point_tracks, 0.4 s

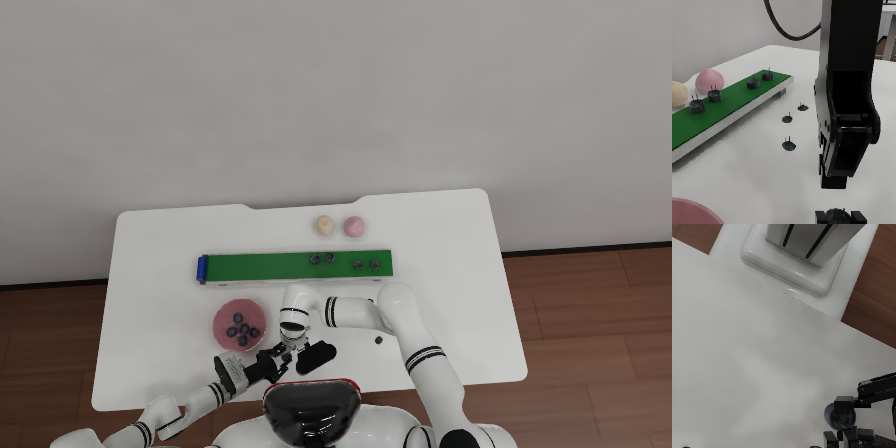R -121 327 1167, -12 47 87, -84 41 -34, 9. L -139 360 1194, 71 -22 67, 55 76 -34, 23. Camera 1296, -1 -40 -92
0: (291.7, 336.9, 1.063)
1: (295.0, 345.4, 1.172)
2: (285.1, 351.1, 1.162)
10: (246.5, 378.1, 1.114)
11: (288.4, 364.8, 1.187)
12: (280.1, 351.0, 1.201)

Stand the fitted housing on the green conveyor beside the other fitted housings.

0: (294.1, 332.1, 1.065)
1: (297.1, 341.3, 1.174)
2: (287.4, 346.7, 1.164)
10: (246.5, 378.2, 1.114)
11: (287.8, 364.0, 1.188)
12: (280.6, 352.0, 1.200)
